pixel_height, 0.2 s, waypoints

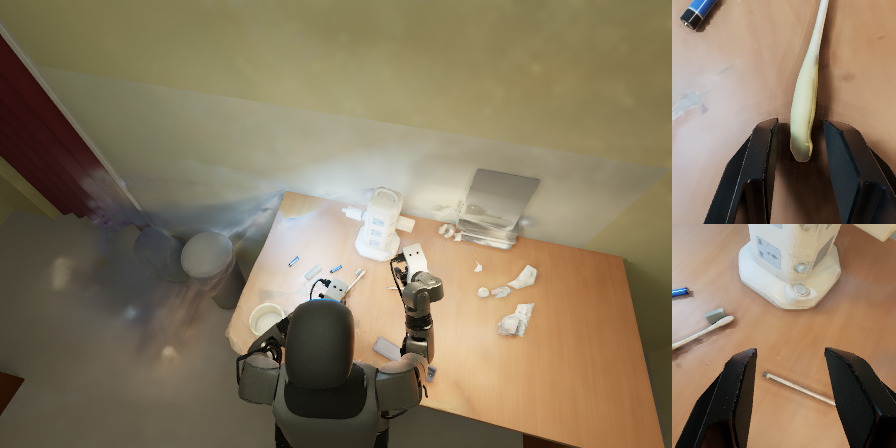R 189 922 468, -25 68 69, 94 1 33, 38. L 8 1061 427, 32 74 59, 87 1 -49, 25. Camera 1074, 0 83 56, 100 0 0

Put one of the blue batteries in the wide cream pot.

R403267152500500500501 L339298013501498501501
